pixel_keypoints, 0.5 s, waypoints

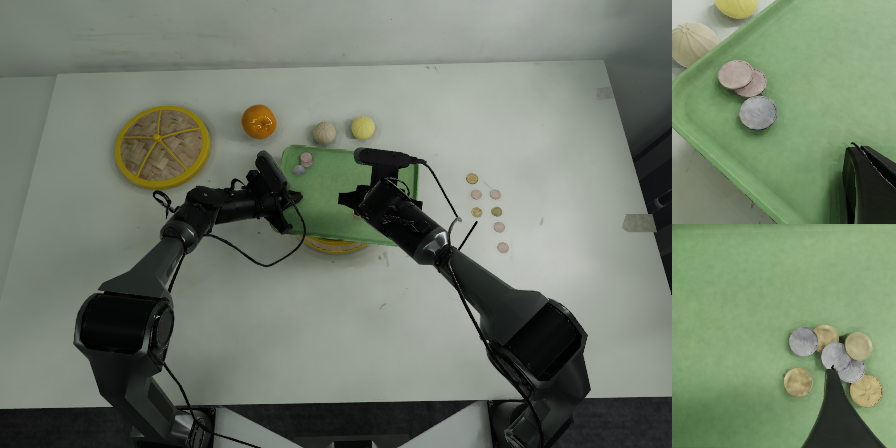R 81 -45 847, 6 -9 99, 99 11 -5, 35. L -83 -54 912, 65 -13 75, 52 79 -32, 0. Camera 912, -2 -36 -93

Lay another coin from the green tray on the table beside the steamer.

R523477510513468509541476507
